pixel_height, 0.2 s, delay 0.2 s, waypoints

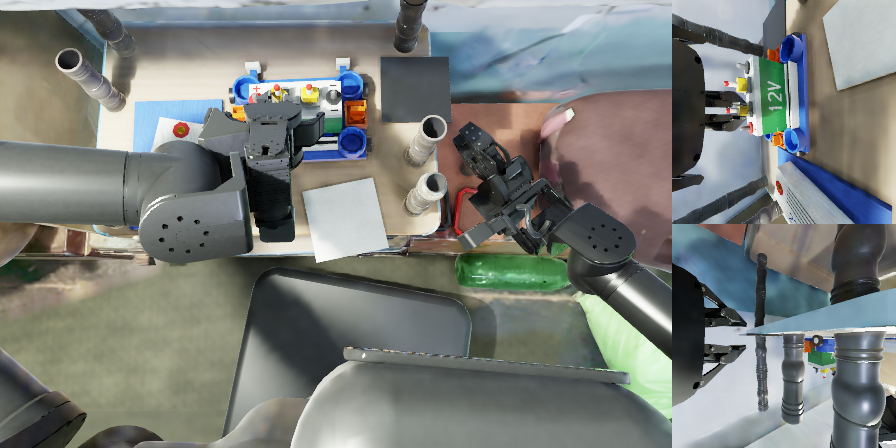R 229 724 271, -61 0 79, 0 -100 0, 28. L -88 600 275, -6 68 73, -100 -6 -2, 15. Camera 730, 0 99 16, 100 0 0

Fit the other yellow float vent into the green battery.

R466136007500500499499 L278102132500498499502
